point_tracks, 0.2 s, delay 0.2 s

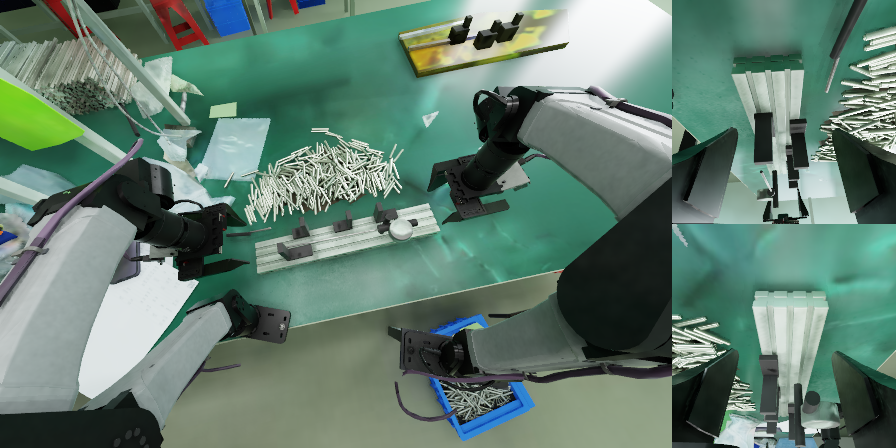R 249 -48 512, 7 38 92, 20 90 -39, 87. L -216 45 489, 16 30 94, -20 -93 33, 87. Camera 565, -7 -38 -92
0: (466.1, 173.1, 0.402)
1: (432.9, 184.8, 0.533)
2: (450.6, 223.9, 0.492)
10: (200.1, 229.2, 0.376)
11: (239.1, 221.9, 0.507)
12: (241.5, 267.3, 0.472)

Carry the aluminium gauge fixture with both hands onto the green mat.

0: (473.6, 172.7, 0.388)
1: (437.7, 185.3, 0.519)
2: (456.8, 225.4, 0.477)
10: (200.5, 232.5, 0.377)
11: (238.8, 228.7, 0.508)
12: (239.9, 273.8, 0.466)
